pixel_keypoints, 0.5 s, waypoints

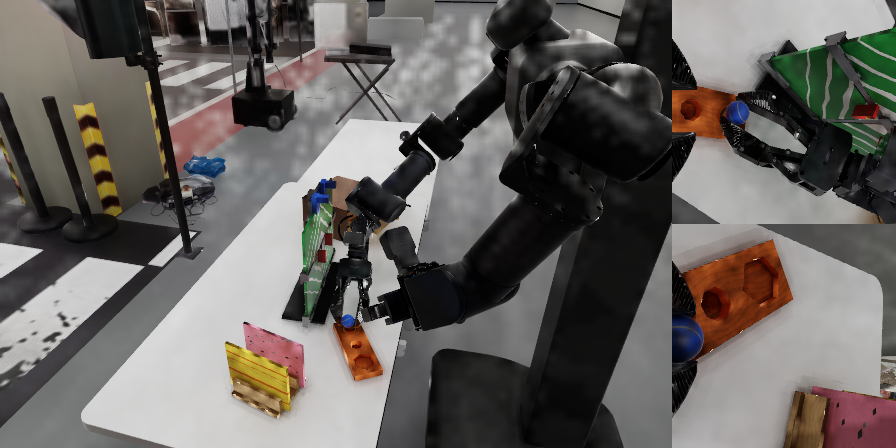R 30 239 1103, -16 94 -31, -98 -11 18, 30. L 83 180 931, -30 29 91, 90 -22 37, 29. Camera 797, 0 -87 -50

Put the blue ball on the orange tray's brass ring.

R522575504519648509511646504 L565618500551623501529636499
